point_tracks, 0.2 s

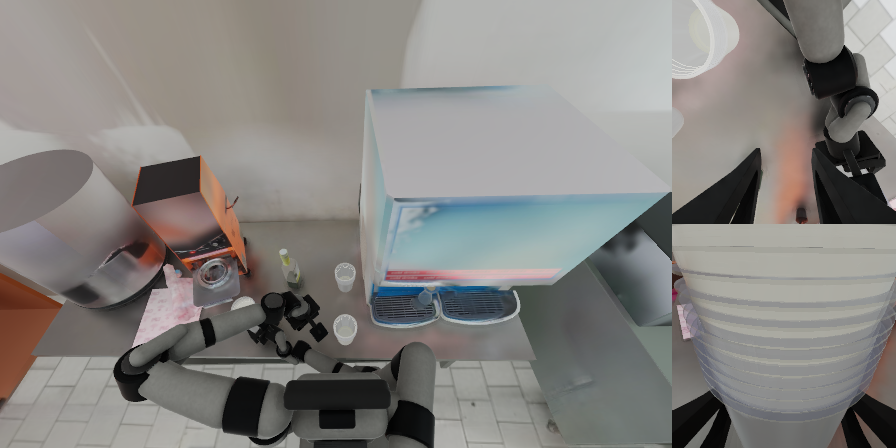R -336 389 1091, -87 -33 38, 49 -68 54, 71. L -105 331 921, 4 64 77, -75 52 -40, 37. Camera 1143, -3 -64 -77
0: (276.0, 334.9, 1.046)
1: (245.0, 330.7, 1.066)
2: (260.0, 310.9, 1.116)
10: (300.3, 307.2, 0.829)
11: (298.4, 327.0, 0.910)
12: (311.8, 315.8, 0.932)

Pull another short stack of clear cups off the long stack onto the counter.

0: (276.2, 335.0, 1.047)
1: (248.8, 326.2, 1.079)
2: (257.2, 315.2, 1.106)
10: (278.5, 304.1, 0.829)
11: (278.3, 324.1, 0.911)
12: (292.3, 312.5, 0.934)
